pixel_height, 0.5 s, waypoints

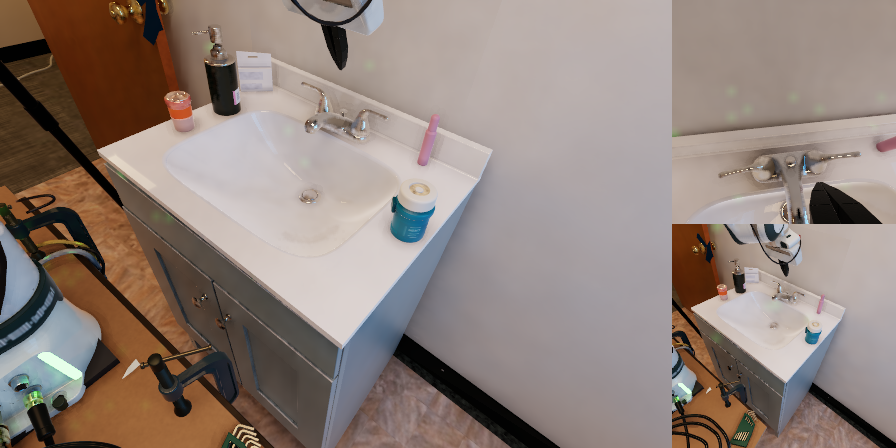R 28 267 693, 27 93 24, 73 -4 -68, 0. Camera 432, 5 71 70, 100 -7 0

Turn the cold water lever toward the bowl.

R388102095512490496500
